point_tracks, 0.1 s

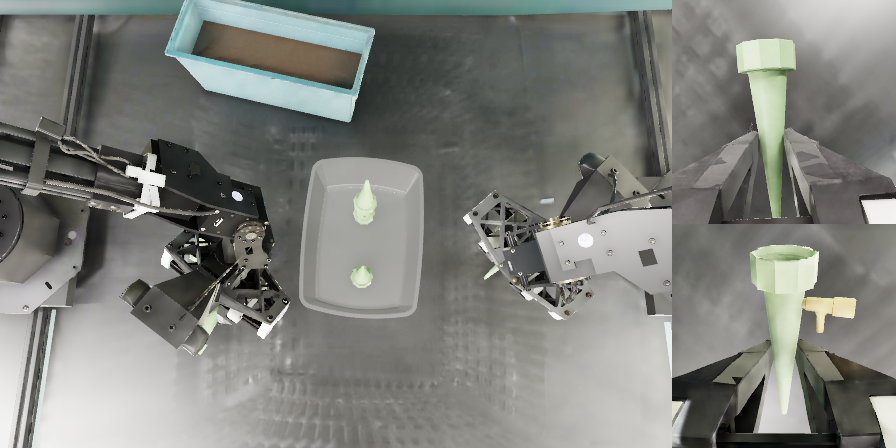R 222 40 623, 14 7 99, 65 75 -15, 11. L -153 114 630, -32 61 72, -82 -56 11, 12. Camera 686, -3 -24 -97
0: (536.5, 255.2, 0.504)
1: (503.0, 246.9, 0.625)
2: (520.0, 265.3, 0.620)
10: (232.2, 260.5, 0.544)
11: (206.2, 305.8, 0.632)
12: (226.0, 320.3, 0.629)

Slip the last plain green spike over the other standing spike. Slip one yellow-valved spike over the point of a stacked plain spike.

0: (572.7, 257.1, 0.457)
1: (506.8, 243.8, 0.576)
2: (519.5, 254.5, 0.577)
10: (240.7, 269.5, 0.489)
11: (226.5, 296.6, 0.596)
12: (239.1, 307.3, 0.594)
